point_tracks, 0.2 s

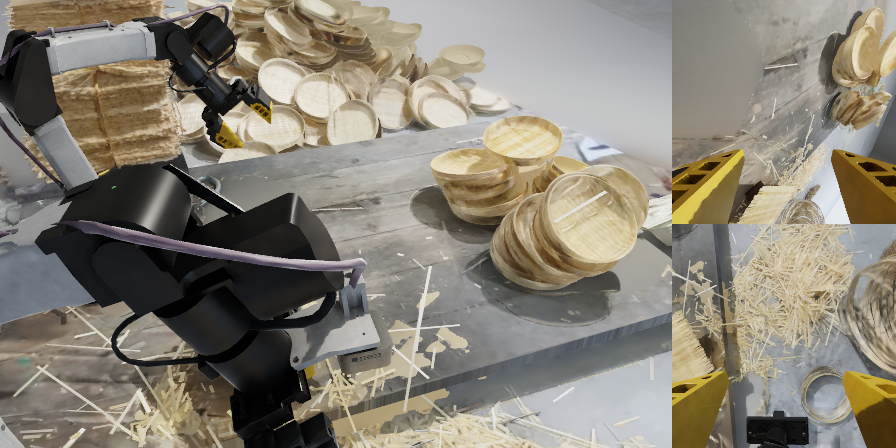R -19 165 527, 45 65 61, 23 57 -79, 94. L -165 -185 1178, 63 63 45, 77 -54 -33, 74. Camera 738, 0 -82 -57
0: (239.1, 338.2, 0.454)
1: (301.7, 362.7, 0.572)
2: (328.3, 469.5, 0.482)
10: (207.7, 85.3, 1.124)
11: (269.7, 115.9, 1.163)
12: (235.0, 144.1, 1.194)

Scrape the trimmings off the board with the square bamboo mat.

done
